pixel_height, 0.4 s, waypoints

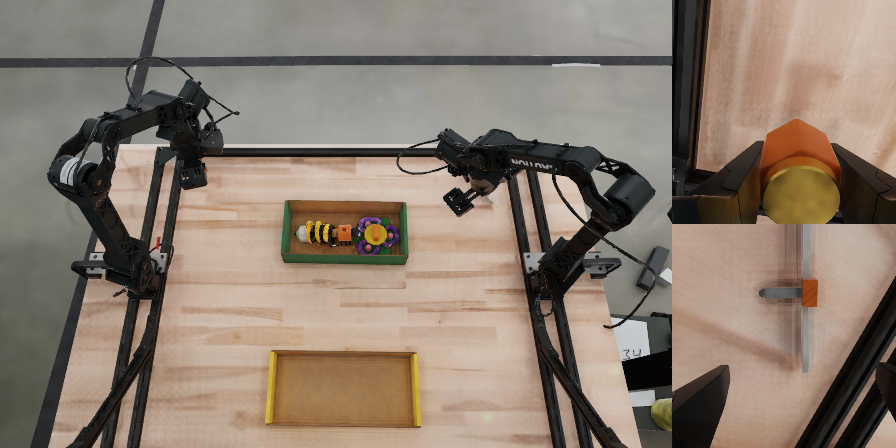R 348 980 524, 31 93 20, 79 -38 49, 79. L -361 988 599, 0 100 0, 22 0 -98, 34. Camera 1047, -1 91 41, 100 1 0

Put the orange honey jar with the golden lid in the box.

R486192066500501499501 L235163075501547500466
